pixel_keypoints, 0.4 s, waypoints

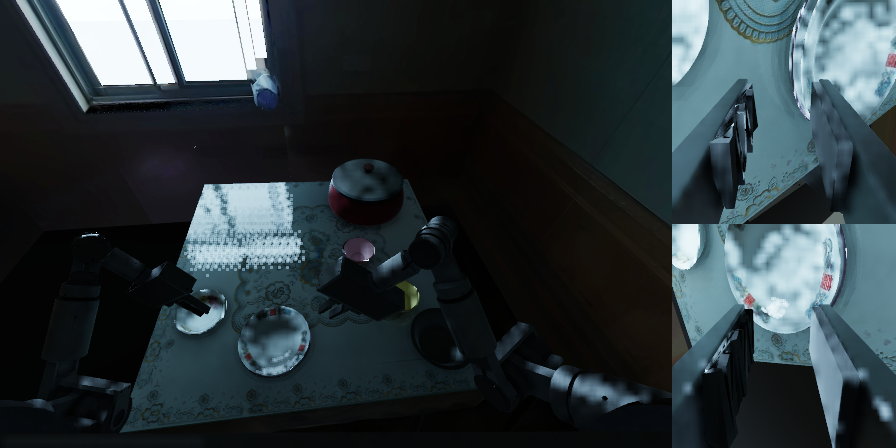R -19 203 679, -57 52 63, 81 49 32, 23. L -366 235 794, 59 63 51, 80 -36 -48, 23. Base. Camera 864, 0 -71 -70

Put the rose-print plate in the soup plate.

R524601500486625502498634498 L284604589330621592326629583
